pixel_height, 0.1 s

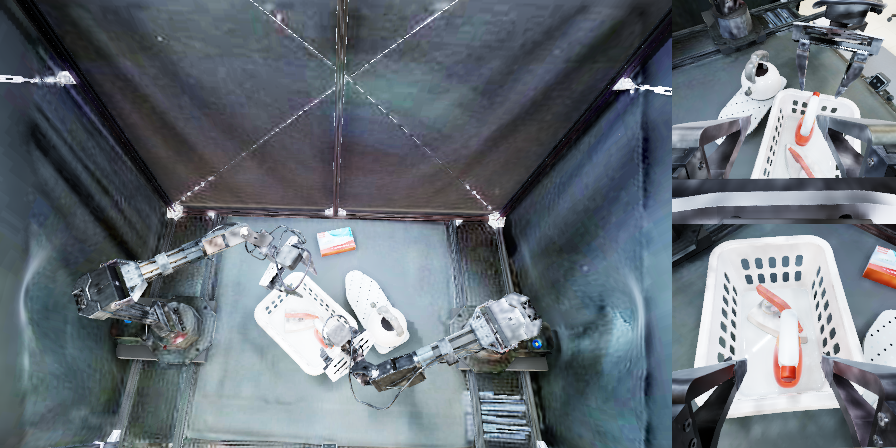R 10 1093 191, -48 70 52, 74 1 67, 62. L -59 978 316, 68 61 -40, -51 0 -86, 62. Camera 1261, 2 89 45, 100 -2 0

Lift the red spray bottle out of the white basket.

R326333144500502499500 L307282289500500499500
